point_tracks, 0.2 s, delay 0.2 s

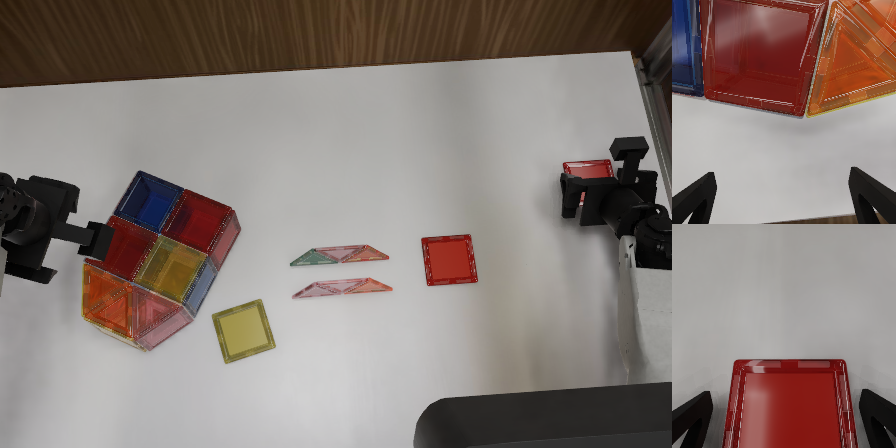R 404 -73 1085, -10 -51 86, 100 -7 7, 89. L -372 20 927, 3 24 97, -25 94 -23, 82. Camera 1002, 0 -36 -93
0: (627.9, 215.5, 0.982)
1: (559.3, 179.6, 1.081)
2: (626.3, 175.3, 1.089)
10: (15.5, 216.4, 0.811)
11: (45.5, 275.5, 0.915)
12: (71.8, 203.7, 0.939)

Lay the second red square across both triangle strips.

0: (626.6, 218.0, 0.989)
1: (558.3, 182.2, 1.088)
2: (625.6, 178.4, 1.096)
10: (15.6, 216.4, 0.811)
11: (45.4, 275.9, 0.915)
12: (72.0, 203.3, 0.939)
